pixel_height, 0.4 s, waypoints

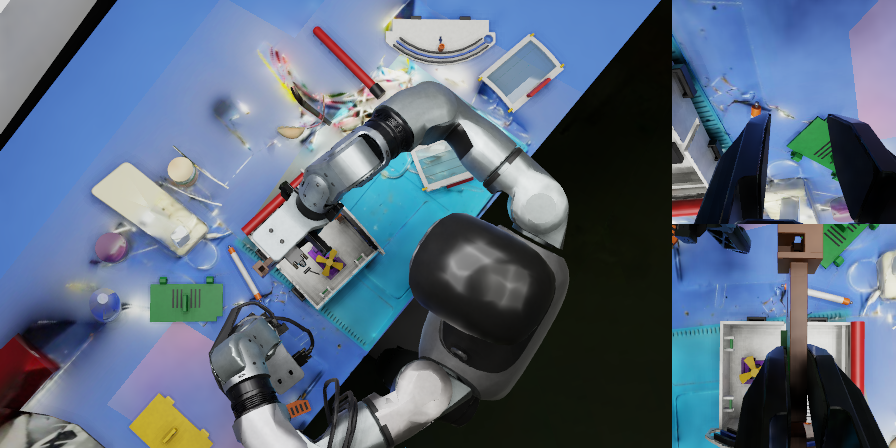R -67 1004 154, -35 86 -36, -70 1 72, 8. L -127 1118 28, -12 99 8, -79 -4 -61, 31. Camera 1206, 0 98 18, 100 0 0

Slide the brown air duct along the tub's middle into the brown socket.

R292249143501500501492 L255333088500500500501
